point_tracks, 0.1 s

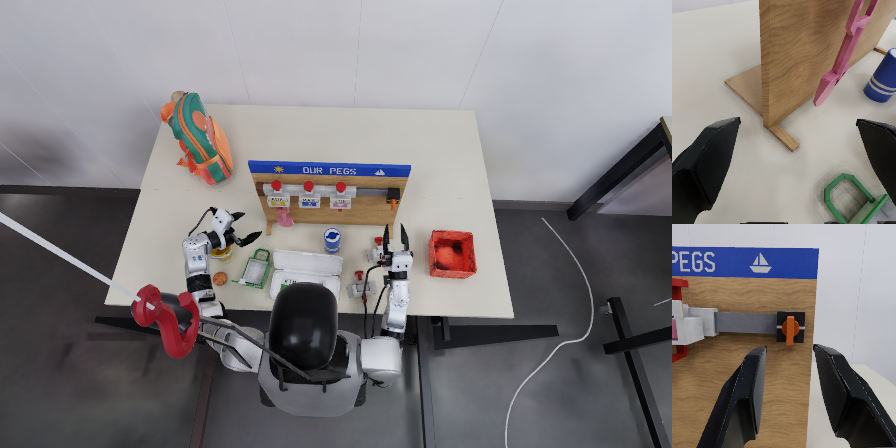R 154 12 967, -7 -99 9, 100 -7 0, 31. L -253 1 1081, 72 -37 59, 66 62 -42, 81. Camera 1069, 1 -46 -89
0: (398.3, 274.5, 0.955)
1: (384.9, 229.1, 0.967)
2: (404.3, 227.9, 0.967)
10: (212.3, 240.3, 1.010)
11: (259.6, 235.1, 1.060)
12: (240.3, 213.7, 1.102)

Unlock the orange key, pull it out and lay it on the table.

0: (394.5, 271.9, 0.969)
1: (382.8, 226.7, 0.975)
2: (402.1, 226.0, 0.975)
